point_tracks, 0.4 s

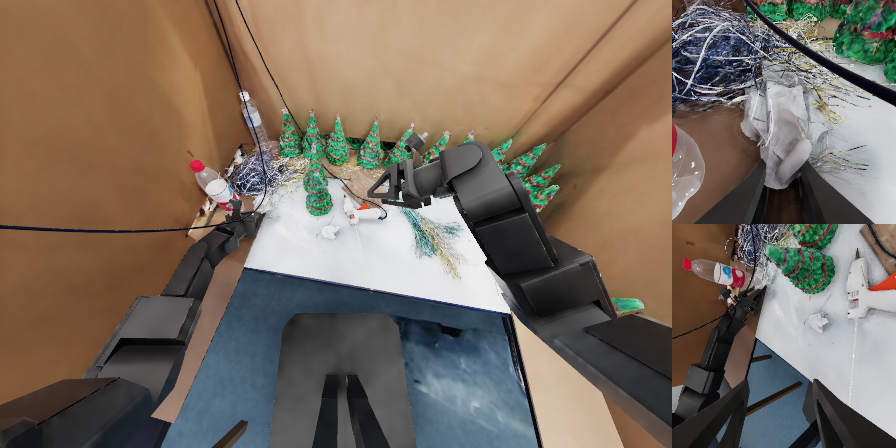R 97 -62 420, -70 17 69, 71 17 68, 52. L -285 -35 681, 31 -53 79, 94 30 -17, 22. Base. Camera 589, 0 -50 -87
0: (437.1, 177.8, 0.337)
1: (369.9, 191.7, 0.395)
2: (388.0, 200.4, 0.445)
10: (232.8, 233.1, 0.586)
11: (262.5, 216.1, 0.678)
12: (252.4, 212.8, 0.685)
base: (0.000, 0.000, 0.000)

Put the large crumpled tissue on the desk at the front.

0: (437.0, 177.7, 0.337)
1: (369.8, 191.5, 0.395)
2: (388.0, 200.3, 0.445)
10: (228.9, 243.9, 0.569)
11: (261.2, 224.7, 0.655)
12: (252.4, 221.4, 0.665)
